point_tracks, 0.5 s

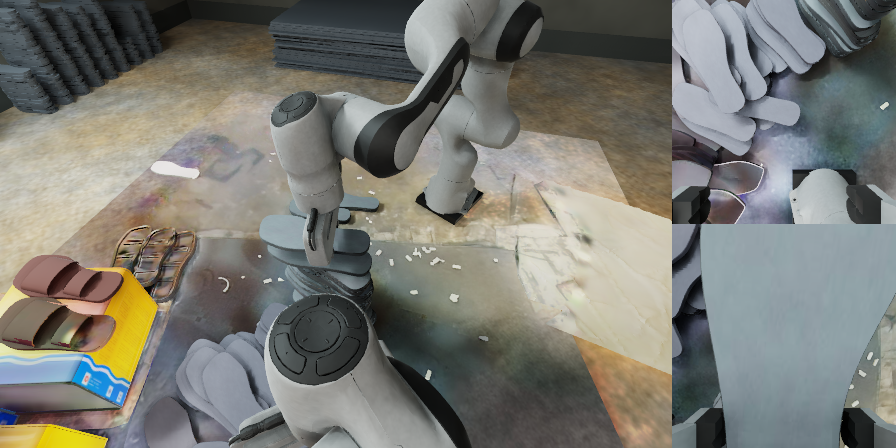R -9 27 629, 18 67 72, 12 -74 66, 62. L -12 269 416, 0 69 72, 93 -27 26, 78. Camera 832, 0 -67 -74
0: (318.9, 193.7, 0.542)
1: (328.9, 253.4, 0.602)
2: (334.1, 222.4, 0.656)
10: (324.8, 398.8, 0.329)
11: (360.2, 408.2, 0.429)
12: (292.3, 440.1, 0.403)

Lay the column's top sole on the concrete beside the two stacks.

0: (328.2, 149.8, 0.637)
1: (336.6, 202.6, 0.702)
2: (339.8, 183.9, 0.745)
10: (324.8, 398.8, 0.329)
11: (360.2, 408.3, 0.429)
12: (292.3, 440.2, 0.403)
